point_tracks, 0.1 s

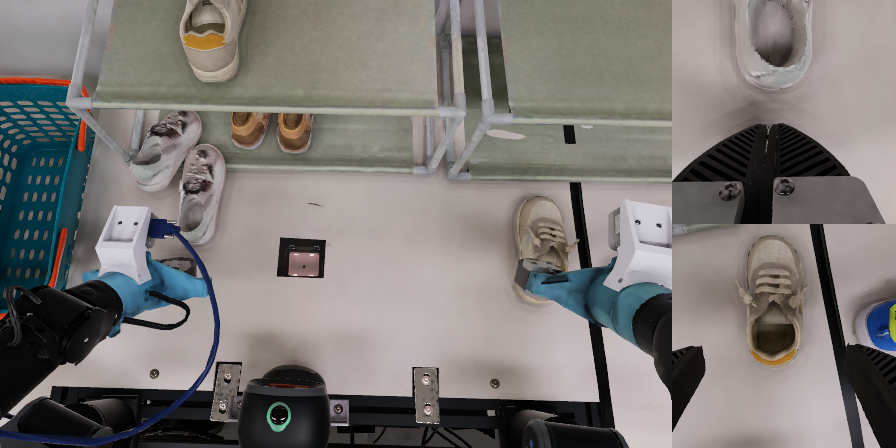R 295 64 574, 7 -13 99, 98 17 -5, 96. L -222 61 676, 16 -15 98, 99 5 -16, 0. Camera 846, 0 -29 -96
0: (632.0, 306.2, 0.455)
1: (530.1, 268.3, 0.577)
2: (625.4, 285.0, 0.571)
10: (133.1, 289.8, 0.559)
11: (188.4, 266.7, 0.674)
12: (175.4, 265.8, 0.677)

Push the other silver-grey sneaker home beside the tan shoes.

0: (631.9, 306.3, 0.455)
1: (529.8, 268.3, 0.577)
2: (625.7, 285.1, 0.571)
10: (135.4, 289.7, 0.559)
11: (191.0, 266.9, 0.674)
12: (178.1, 266.0, 0.677)
